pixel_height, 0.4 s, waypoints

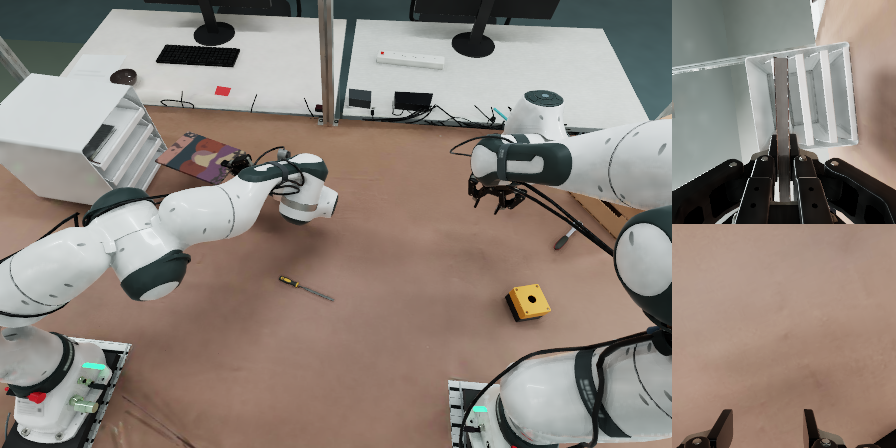R 403 803 566, 3 100 -1, 89 -3 -46, 50. L -330 815 727, -92 -4 39, -10 99 -12, 12. Camera 989, 0 84 54, 100 0 0

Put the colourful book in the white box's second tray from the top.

R518214169502516503499 L200156170514477489488
